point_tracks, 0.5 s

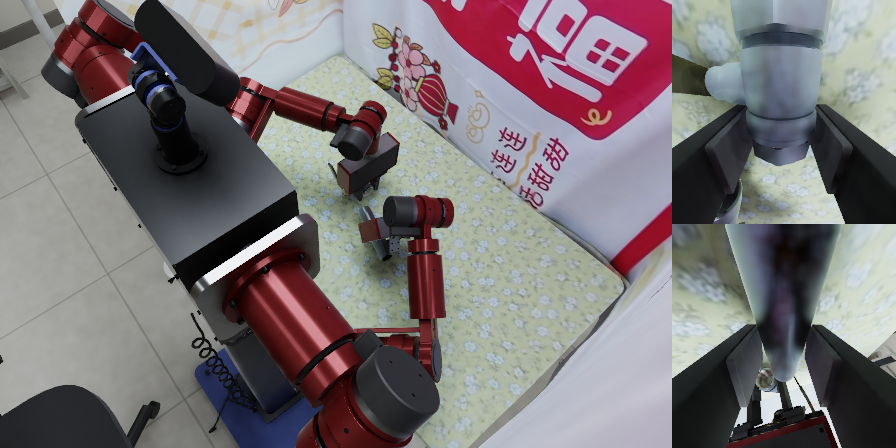R 97 16 1231, -36 13 92, -91 18 -38, 32. L 74 -88 1315, 0 50 87, 79 -53 31, 40. Camera 1128, 0 -50 -86
0: (401.9, 224.0, 1.120)
1: (387.2, 228.8, 1.241)
2: (367.5, 232.9, 1.221)
10: (368.4, 159.7, 1.211)
11: (374.9, 182.8, 1.325)
12: (356.4, 195.0, 1.306)

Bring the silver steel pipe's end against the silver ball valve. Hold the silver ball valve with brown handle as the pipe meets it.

0: (410.5, 208.9, 1.153)
1: (387.3, 218.9, 1.264)
2: (380.7, 221.5, 1.255)
10: (368.4, 159.7, 1.211)
11: (368.8, 186.8, 1.318)
12: (362.6, 190.9, 1.312)
